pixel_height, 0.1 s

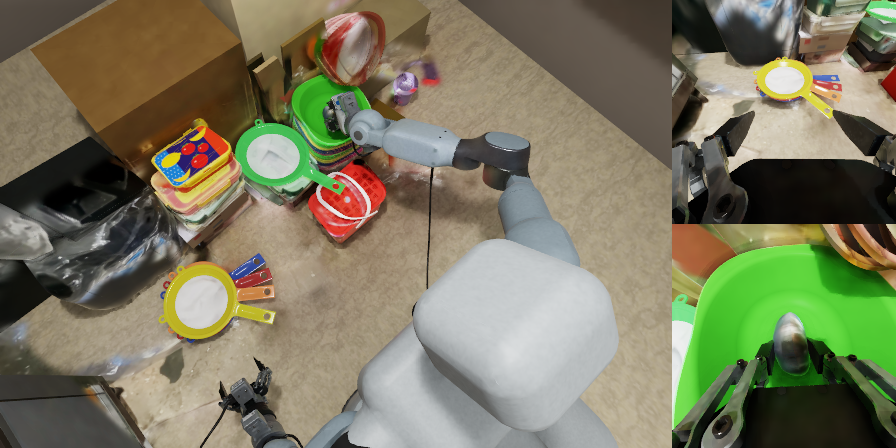R -12 1224 794, -32 74 59, 88 0 47, 42. L -260 1221 25, -48 58 66, 81 0 59, 101. Camera 1449, 0 94 33, 100 0 0

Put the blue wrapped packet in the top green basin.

R332117225500501500522 L237369228500500500501
